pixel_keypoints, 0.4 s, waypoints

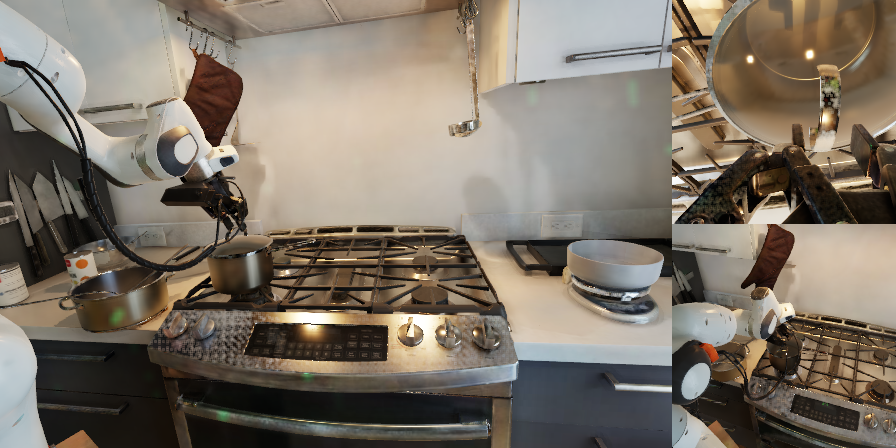R -264 5 944, 26 74 62, -90 -4 43, 40. Camera 429, -8 -96 -26

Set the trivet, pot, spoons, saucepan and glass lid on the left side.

R364413423402474422377473435
